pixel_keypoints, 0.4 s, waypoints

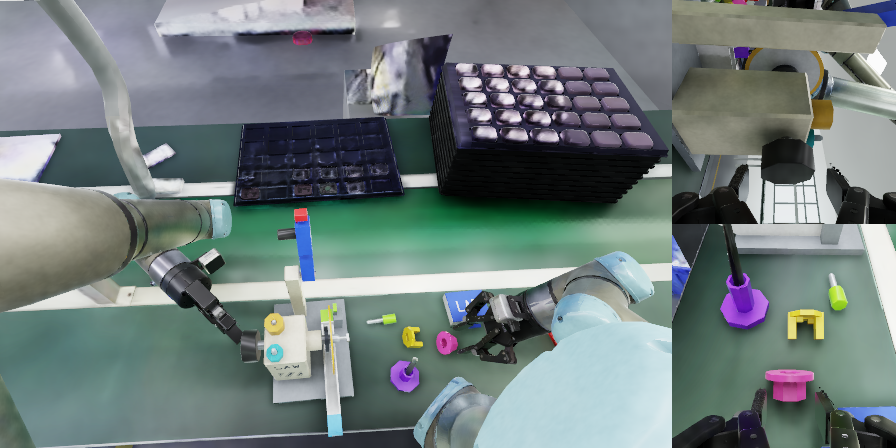R 260 235 720, -53 51 68, -9 -83 55, 42. L -186 197 646, 76 51 -39, -1 -59 -80, 66. Camera 770, 0 -56 -83

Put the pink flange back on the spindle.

R664648529620697528612657522 L360602500393646496405672503
